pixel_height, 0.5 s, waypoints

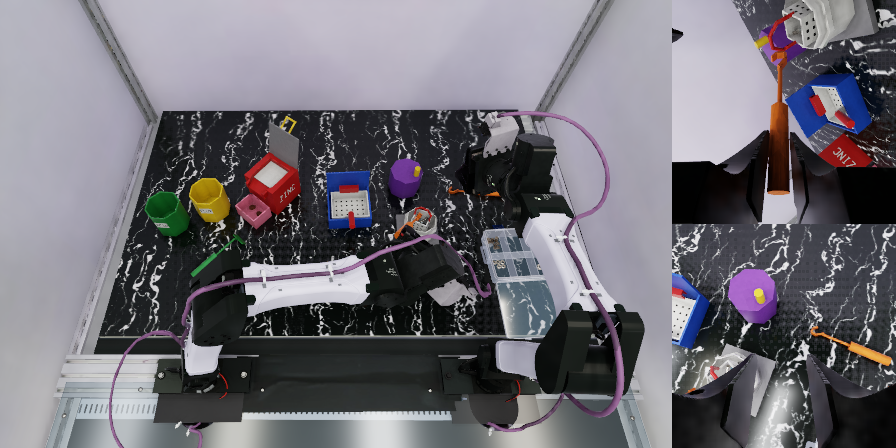R 279 733 561, -31 45 84, 94 2 34, 36. L 139 755 418, 35 59 73, -46 78 -41, 16. Camera 952, -1 86 51, 100 1 0

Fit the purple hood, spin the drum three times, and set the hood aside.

R442164180512471501506 L392250204500529495484
